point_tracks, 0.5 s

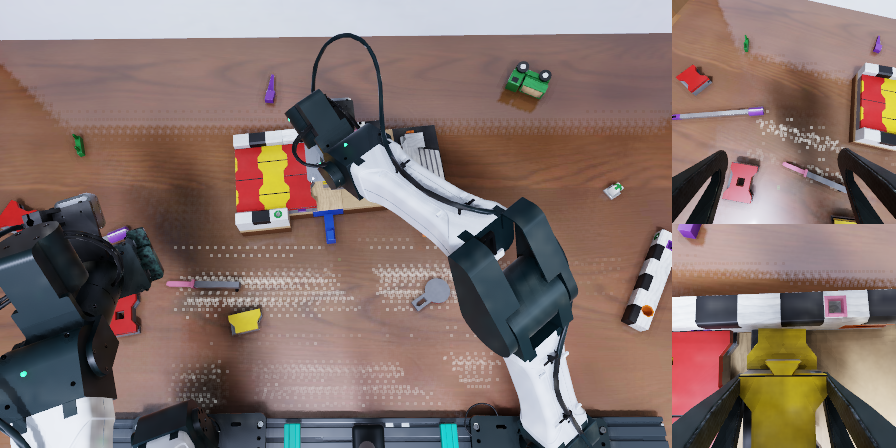R 0 -119 822, -5 -20 98, 100 -8 3, 52. L -294 30 619, -23 -40 89, 94 -31 10, 80. Camera 794, -2 -35 -93
0: (339.6, 160.4, 0.704)
1: (315.2, 157.6, 0.821)
2: (356.3, 154.3, 0.823)
10: (90.5, 294.9, 0.512)
11: (149.6, 234.4, 0.624)
12: (73.7, 258.8, 0.613)

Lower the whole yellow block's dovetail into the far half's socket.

0: (339.9, 159.0, 0.698)
1: (325.6, 155.3, 0.814)
2: (343.5, 153.9, 0.816)
10: (90.7, 295.0, 0.512)
11: (149.7, 234.5, 0.624)
12: (74.0, 258.8, 0.613)
